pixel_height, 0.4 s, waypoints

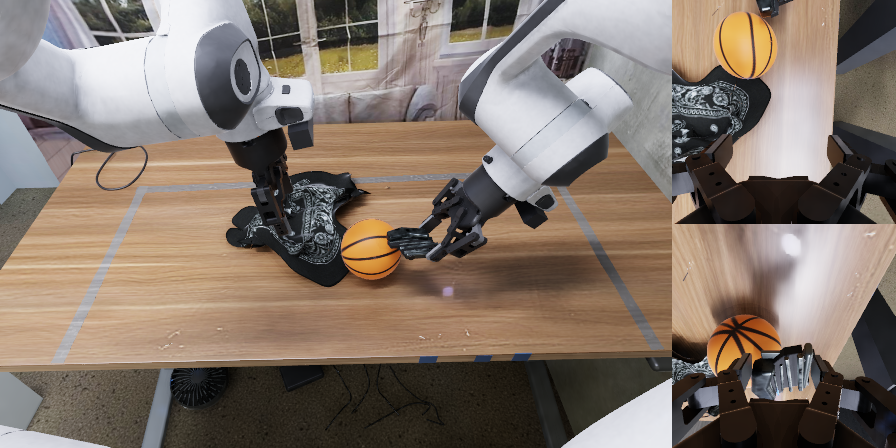R 149 534 479, -57 82 -2, 5 1 -100, 54. L -88 440 463, 19 98 0, 4 -1 -100, 85. Camera 678, -2 72 70, 100 3 0

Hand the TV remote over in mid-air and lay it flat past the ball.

R482269062499499501460 L220212267501498511499
